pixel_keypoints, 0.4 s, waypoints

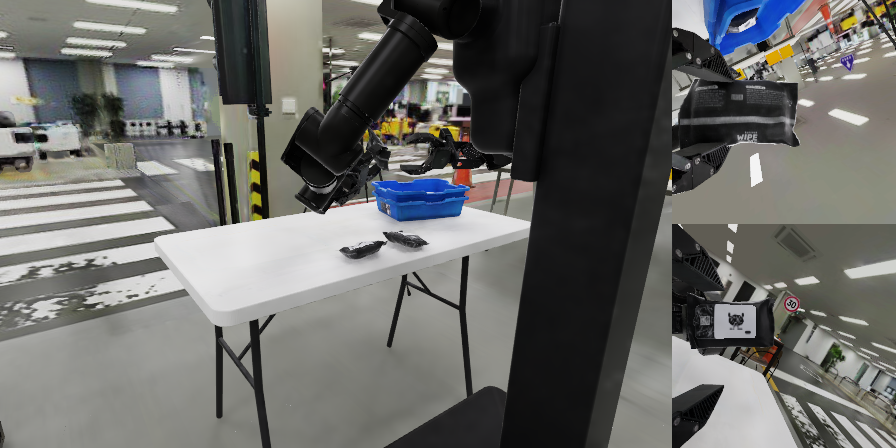R 203 -225 1323, -100 1 -8, -5 68 73, 101. L 141 -209 1271, 63 -48 61, 14 -70 -70, 65. Camera 403, 0 -96 -27

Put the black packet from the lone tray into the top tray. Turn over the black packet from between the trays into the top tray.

R594402489564369482553419486 L522423500547391511544409489
